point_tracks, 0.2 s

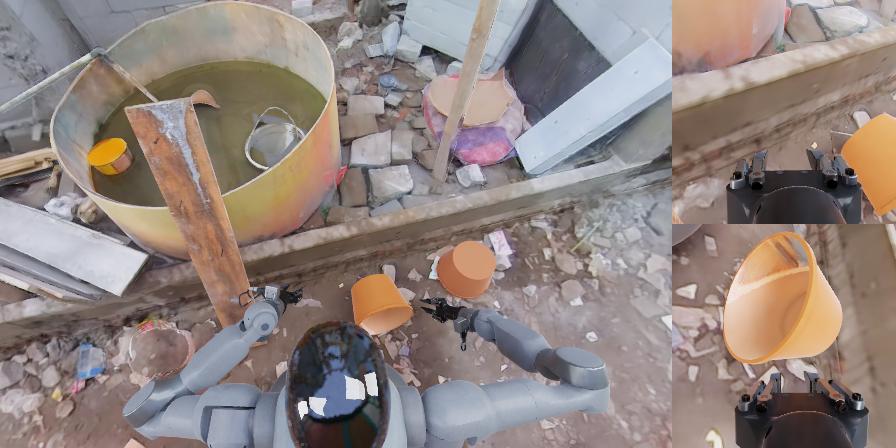R 346 320 1391, -55 -4 84, -19 -97 -17, 30. L -152 236 1293, 22 -14 97, 97 13 -20, 51. Camera 1568, -1 -49 -87
0: (447.0, 311.6, 1.291)
1: (423.4, 309.8, 1.395)
2: (421.6, 298.3, 1.387)
10: (283.3, 298.7, 1.177)
11: (304.3, 289.2, 1.286)
12: (286.1, 286.0, 1.300)

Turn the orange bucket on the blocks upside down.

0: (445.5, 291.5, 1.333)
1: (423.4, 295.6, 1.431)
2: (421.7, 288.7, 1.433)
10: (291.7, 299.1, 1.231)
11: (311.9, 293.5, 1.336)
12: (299.3, 290.2, 1.353)
